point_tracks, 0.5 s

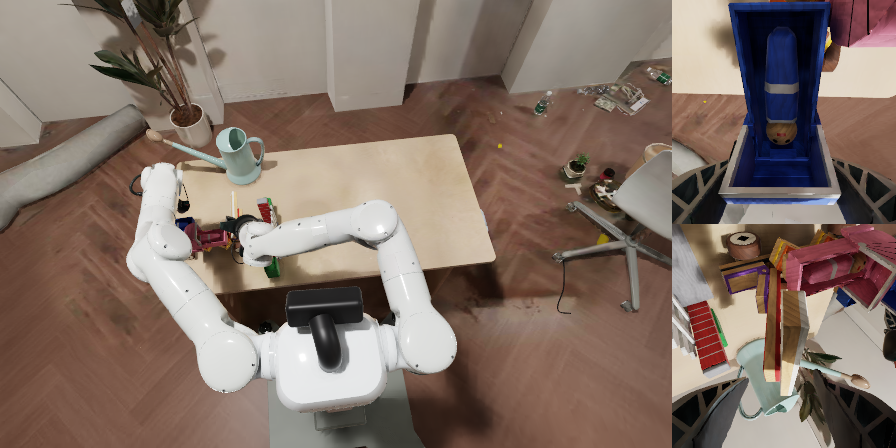R -300 -21 1204, -41 -27 87, -89 -8 -44, 51. L -592 -4 1287, -40 48 78, 15 87 -46, 61. Camera 1304, -2 -46 -89
0: (248.1, 228.3, 1.100)
1: (251.4, 218.3, 1.220)
2: (228.6, 216.4, 1.189)
10: (160.6, 204.1, 1.193)
11: (158.2, 233.5, 1.268)
12: (159.8, 212.5, 1.305)

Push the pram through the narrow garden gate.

0: (246.6, 227.4, 1.113)
1: (250.2, 217.6, 1.233)
2: (227.2, 215.7, 1.201)
10: (160.7, 203.9, 1.193)
11: (158.7, 228.0, 1.277)
12: (159.4, 217.6, 1.296)
